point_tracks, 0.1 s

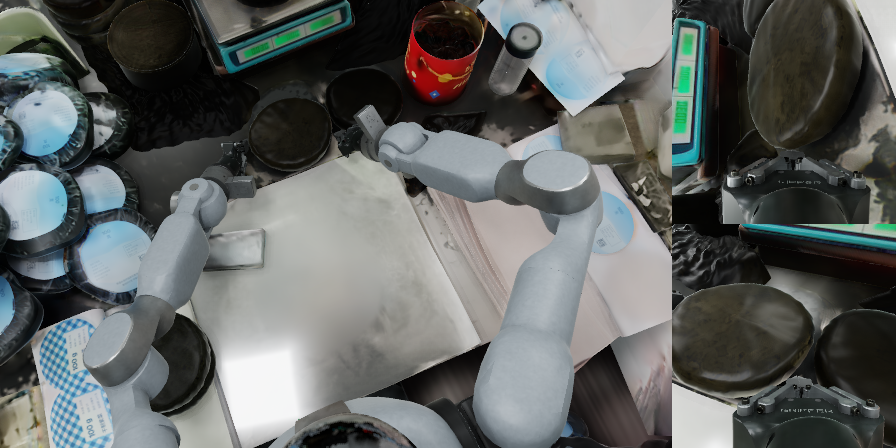R -2 -214 1394, -45 -23 86, 73 -64 22, 0. L -213 -200 1394, 19 -56 81, 11 83 54, 0. Camera 1277, 0 -32 -95
0: (359.5, 140.0, 1.291)
1: (332.1, 137.4, 1.392)
2: (338.2, 132.3, 1.396)
10: (230.6, 164.2, 1.297)
11: (248.2, 144.3, 1.400)
12: (246.5, 136.7, 1.389)

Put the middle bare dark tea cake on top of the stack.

0: (357.4, 140.4, 1.290)
1: (330.1, 137.8, 1.392)
2: (336.2, 132.7, 1.396)
10: (232.0, 164.6, 1.297)
11: (249.6, 144.8, 1.400)
12: (247.9, 137.2, 1.389)
